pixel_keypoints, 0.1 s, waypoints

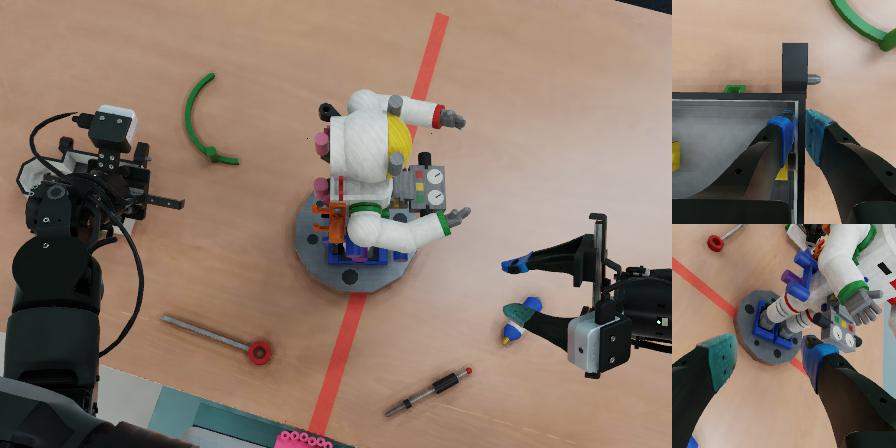R 176 64 720, -89 -8 45, -10 -93 -35, 39. L -251 -56 929, 12 -24 96, 98 19 -7, 4. Camera 912, 0 -31 -95

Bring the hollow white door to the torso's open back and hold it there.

R806620496675639498675553495 L264461497312434498297430497
